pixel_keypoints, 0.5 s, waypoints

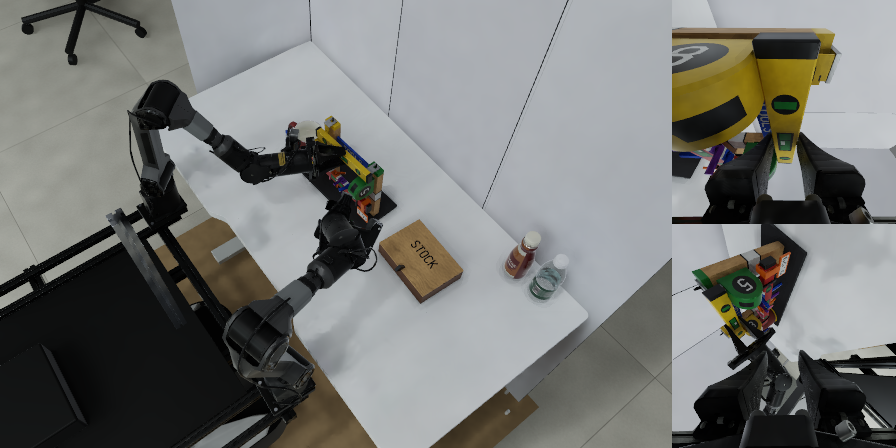R -18 -22 1294, -21 -33 92, -40 89 23, 39. L 9 -165 1393, 98 -14 10, 1 -54 -84, 28. Camera 1291, 0 -52 -85

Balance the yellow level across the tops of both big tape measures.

R503513500498466499486505501 L455409500504385495504410503
